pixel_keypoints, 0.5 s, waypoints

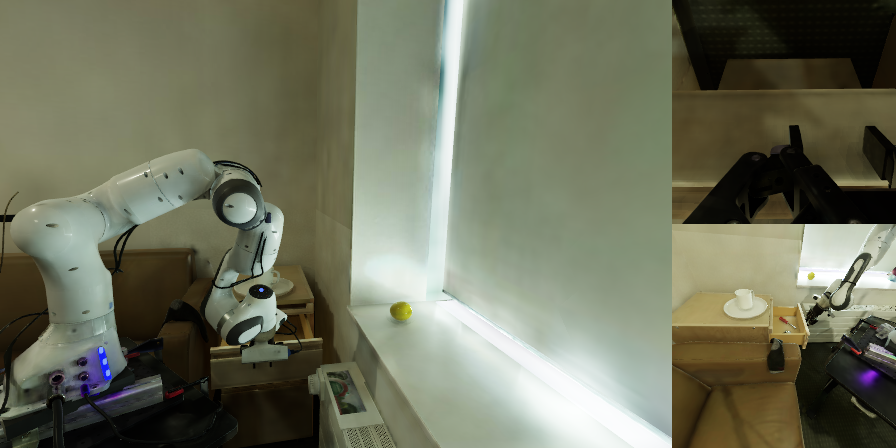R -252 478 1131, -12 84 53, -98 0 -22, 49. Camera 520, 2 -99 -14

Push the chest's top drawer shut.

R427663544438695542416697541
